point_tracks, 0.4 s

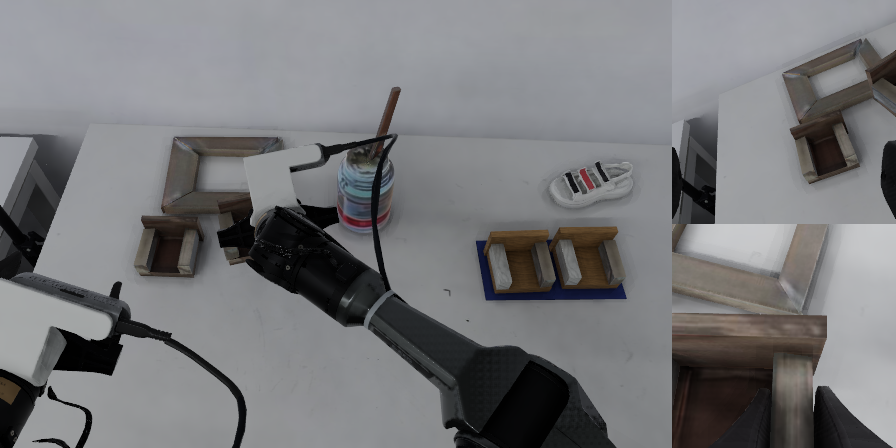R -80 -4 787, -15 -13 98, 97 -20 12, 16. L -251 56 548, 1 -55 83, 92 33 21, 84. Camera 762, 0 -56 -83
0: (280.6, 233.7, 0.670)
1: (261.9, 223.6, 0.785)
2: (288.8, 218.0, 0.790)
10: (-0.9, 386.6, 0.448)
11: (118.7, 302.1, 0.559)
12: (3.7, 266.6, 0.538)

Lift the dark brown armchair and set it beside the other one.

0: (273.0, 252.2, 0.701)
1: (276.0, 230.7, 0.819)
2: (290.6, 230.2, 0.819)
10: (-35.0, 410.4, 0.423)
11: (92.0, 309.2, 0.533)
12: (-29.3, 310.1, 0.526)
